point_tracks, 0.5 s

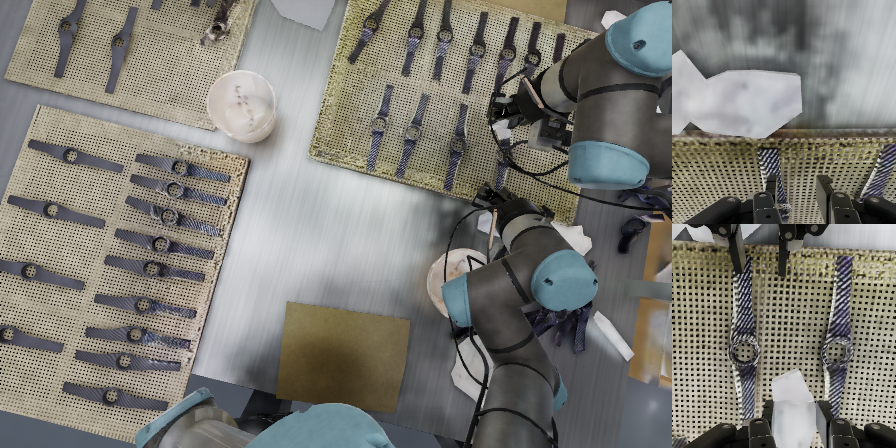R 341 -211 649, -1 -4 100, -98 -20 -2, 37. L 343 -72 683, 13 -50 86, -96 -27 -1, 36. Camera 708, 4 -10 -99
0: (541.3, 100.4, 0.529)
1: (516.3, 123.6, 0.649)
2: (489.1, 117.8, 0.648)
10: (514.8, 217.5, 0.581)
11: (482.7, 187.2, 0.683)
12: (507.7, 194.1, 0.684)

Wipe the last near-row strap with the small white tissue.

0: (546.5, 105.5, 0.526)
1: (511.1, 126.6, 0.646)
2: (501.6, 124.6, 0.646)
10: (520.2, 218.7, 0.583)
11: (487.3, 188.3, 0.686)
12: (512.2, 195.2, 0.686)
